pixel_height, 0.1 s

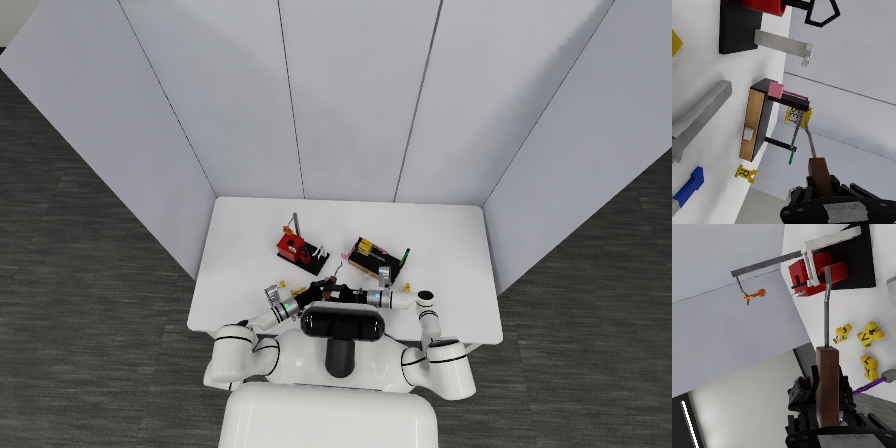R -24 1276 428, -98 15 15, 9 93 -36, 46. L -25 1292 466, 84 11 54, -11 -93 36, 20. Camera 1458, 0 88 48, 100 0 0

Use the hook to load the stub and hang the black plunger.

R334295184500500500499 L325287168501500502489
